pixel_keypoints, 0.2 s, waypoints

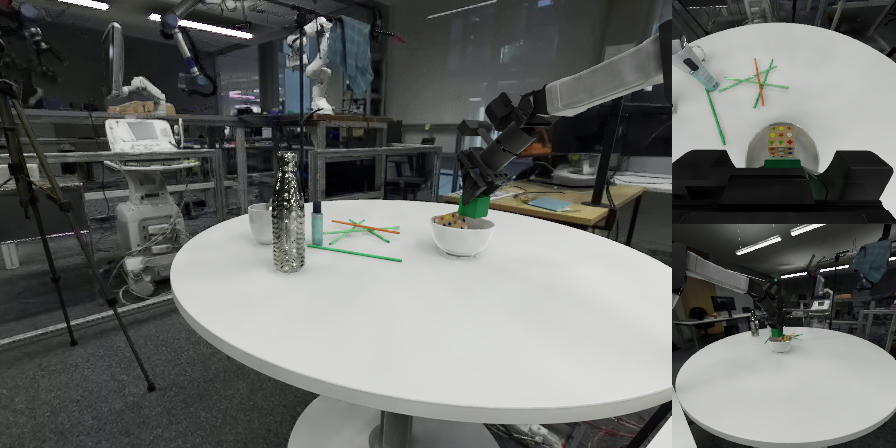R 327 -55 844, -41 54 73, 82 -12 55, 46. Camera 300, 2 -97 -26

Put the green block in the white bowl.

R675423505633472517639471488
